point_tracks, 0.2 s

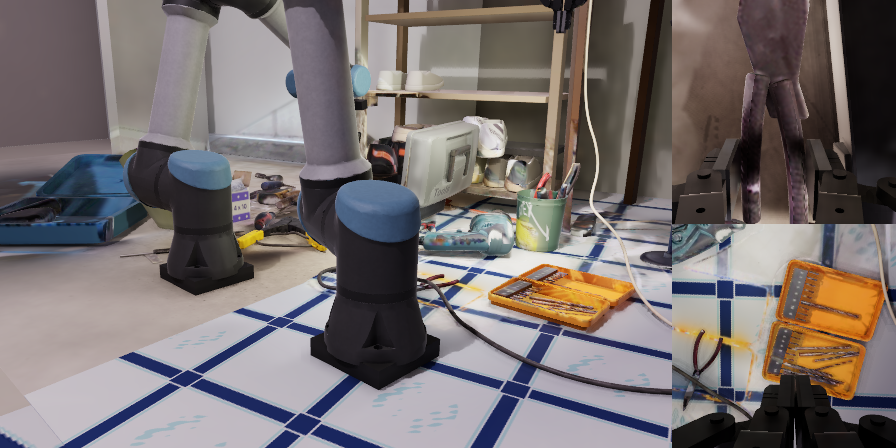R 397 -355 1008, 2 95 31, 86 14 -49, 1. L 22 -187 1654, 12 91 40, 76 18 -63, 30. Camera 414, 0 -97 -26
0: (569.2, -53.5, 0.971)
1: (555.8, 21.9, 1.013)
2: (568.5, 21.5, 1.003)
10: (338.7, 118.1, 1.605)
11: (350.5, 159.9, 1.638)
12: (337.2, 158.1, 1.669)

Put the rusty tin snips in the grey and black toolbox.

0: (569.3, -53.6, 0.971)
1: (556.2, 21.8, 1.013)
2: (568.2, 21.4, 1.003)
10: (354.2, 103.6, 1.574)
11: (362.2, 145.9, 1.615)
12: (356.8, 145.3, 1.628)
